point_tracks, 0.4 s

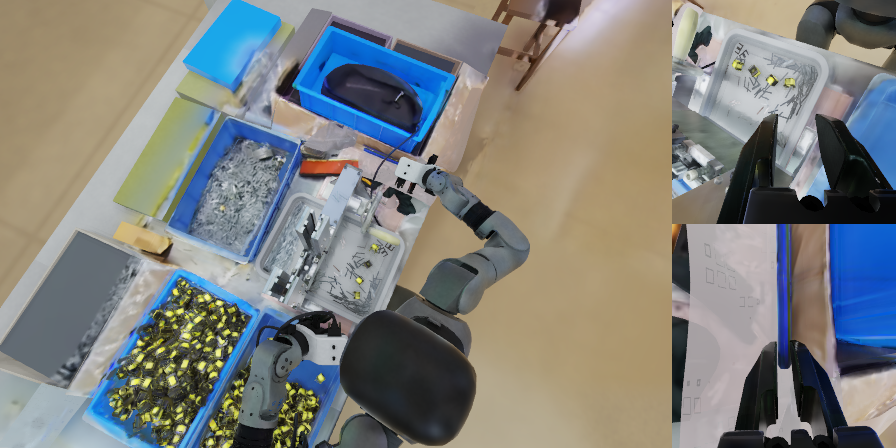R 200 -158 882, -35 -40 84, 37 -89 -27, 9. L -13 204 652, 52 -8 85, -2 99 10, 28. Camera 853, 0 -27 -96
0: (434.0, 179.8, 0.780)
1: (405.3, 172.4, 0.886)
2: (409.7, 162.8, 0.878)
10: (292.7, 346.3, 0.550)
11: (329.6, 333.7, 0.655)
12: (329.9, 311.3, 0.650)

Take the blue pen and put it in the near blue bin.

0: (445.6, 186.1, 0.762)
1: (413.6, 178.7, 0.866)
2: (417.2, 172.1, 0.863)
